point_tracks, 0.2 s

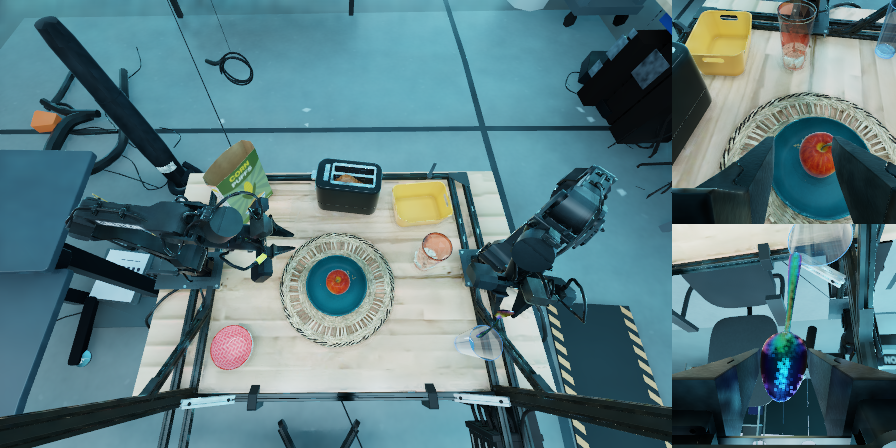R 353 182 588, -13 90 41, 98 17 -6, 35. L -110 42 669, 82 12 56, 15 89 -42, 30. Camera 933, -1 -42 -91
0: (528.0, 262.0, 0.539)
1: (491.0, 308.1, 0.590)
2: (517.8, 313.1, 0.586)
10: (238.9, 236.8, 0.602)
11: (290.7, 251.5, 0.659)
12: (288.9, 232.3, 0.680)

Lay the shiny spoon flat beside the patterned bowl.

0: (514.9, 256.3, 0.551)
1: (479.8, 301.6, 0.599)
2: (497.4, 306.8, 0.596)
10: (241.9, 238.9, 0.607)
11: (293.2, 253.2, 0.664)
12: (291.3, 233.7, 0.685)
